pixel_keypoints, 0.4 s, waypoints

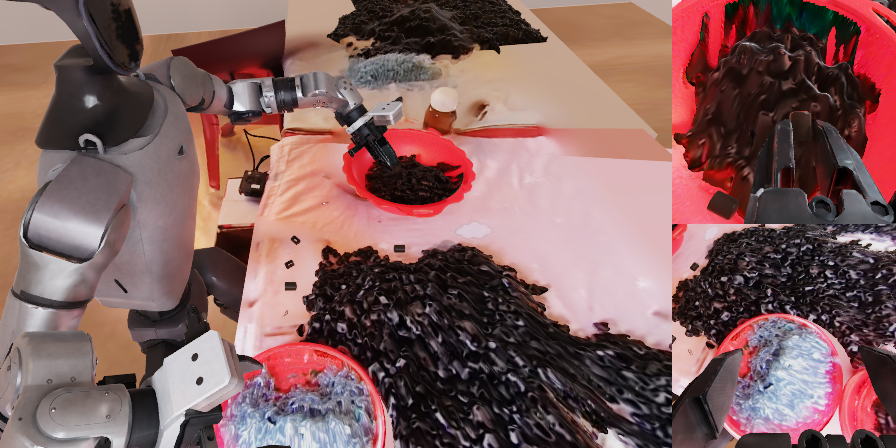R -68 175 418, 73 18 66, 39 68 -62, 81. L 111 -116 857, 61 77 19, -56 58 -58, 13. Camera 616, 0 -69 -73

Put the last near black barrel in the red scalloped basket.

R301794500 L522337501551423495565400512
